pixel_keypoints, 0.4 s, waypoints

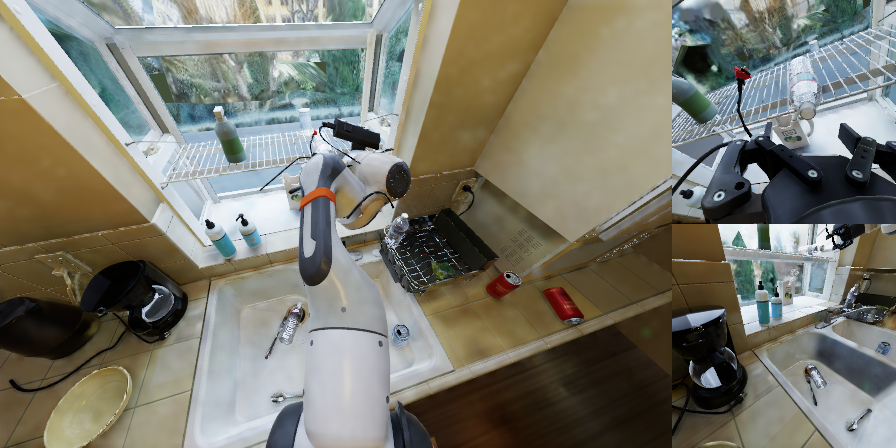R -23 -210 660, -41 -37 83, 88 8 47, 88. Camera 723, 0 -67 -74

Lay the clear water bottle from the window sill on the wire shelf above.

R512410432479397441509409445
